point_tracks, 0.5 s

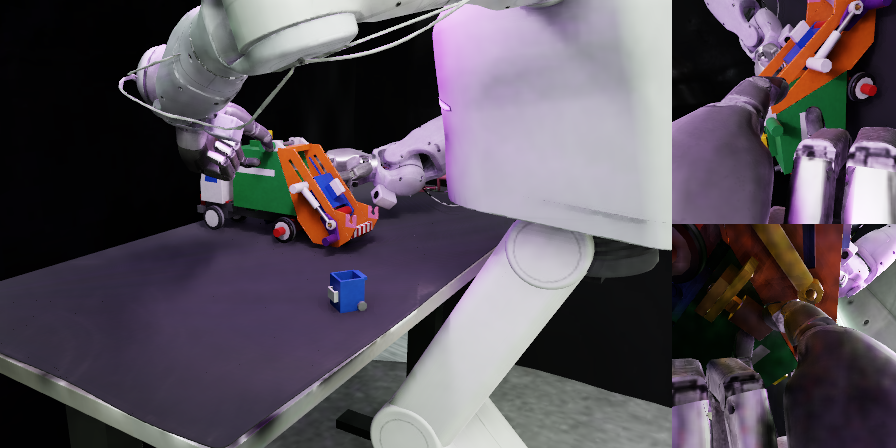R -35 -84 1219, -49 42 -77, 86 10 -49, 16, tips -37 -83 196, -34 -107 196, -18 -75 99, 1 -78 91, 19 -87 80. L -120 -112 1008, 78 31 55, -62 55 56, 25, tips -43 78 196, -41 112 196, -17 75 101, 3 76 93, 21 82 84. Camera 338, 0 -97 -26
0: (347.1, 160.2, 1.311)
1: (310.4, 180.5, 1.228)
2: (326.1, 181.8, 1.211)
3: (-0.037, -0.083, 0.196)
4: (-0.034, -0.107, 0.196)
5: (-0.018, -0.075, 0.099)
6: (0.001, -0.078, 0.091)
7: (0.019, -0.087, 0.080)
10: (195.1, 126.0, 0.942)
11: (254.1, 163.7, 1.021)
12: (269.5, 146.6, 0.995)
13: (-0.043, 0.078, 0.196)
14: (-0.041, 0.112, 0.196)
15: (-0.017, 0.075, 0.101)
16: (0.003, 0.076, 0.093)
17: (0.021, 0.082, 0.084)

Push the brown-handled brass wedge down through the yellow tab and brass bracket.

0: (347.2, 160.0, 1.311)
1: (307.3, 180.0, 1.232)
2: (329.3, 182.0, 1.207)
3: (-0.040, -0.076, 0.199)
4: (-0.035, -0.110, 0.197)
10: (195.1, 126.0, 0.942)
11: (253.7, 164.1, 1.022)
12: (270.0, 146.1, 0.995)
13: (-0.043, 0.079, 0.196)
14: (-0.041, 0.111, 0.196)
